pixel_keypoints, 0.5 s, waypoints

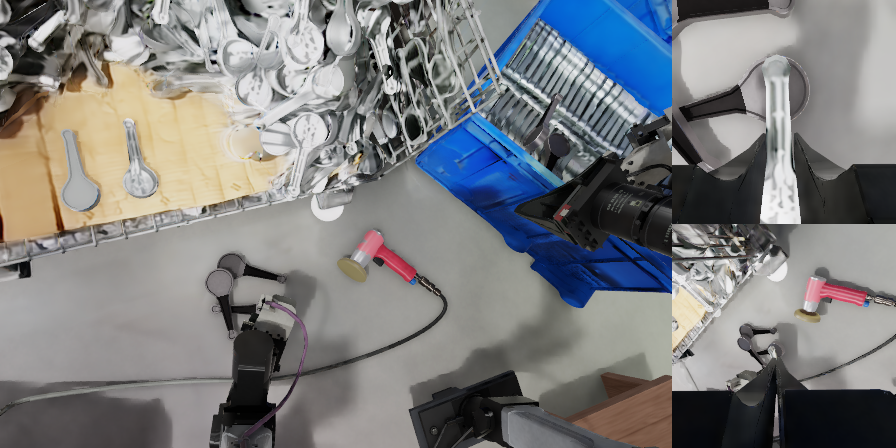R 255 -23 542, -37 -34 86, 69 52 50, 0. L -137 205 794, 4 -47 88, 95 30 11, 20. Camera 873, 19 -18 -97

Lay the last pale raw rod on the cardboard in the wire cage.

R776525499687468500693480500 L407694390427614398415610400
